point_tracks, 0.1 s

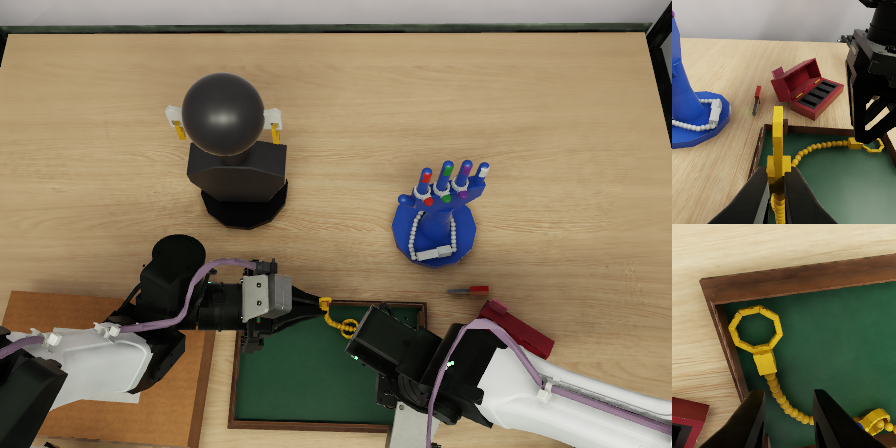R 92 209 797, -10 30 95, -99 -15 -5, 25. L -26 106 777, 97 5 24, 5 91 -40, 10. Camera 871, 1 -40 -92
0: (429.1, 380.0, 0.684)
1: (424.1, 388.1, 0.799)
2: (389.6, 383.3, 0.796)
10: (218.6, 306.5, 0.748)
11: (315.9, 319.8, 0.771)
12: (314.9, 296.6, 0.783)

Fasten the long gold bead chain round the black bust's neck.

0: (430.5, 380.9, 0.685)
1: (428.2, 390.4, 0.799)
2: (392.9, 386.0, 0.798)
10: (218.6, 306.5, 0.749)
11: (315.7, 315.9, 0.773)
12: (315.1, 300.6, 0.781)
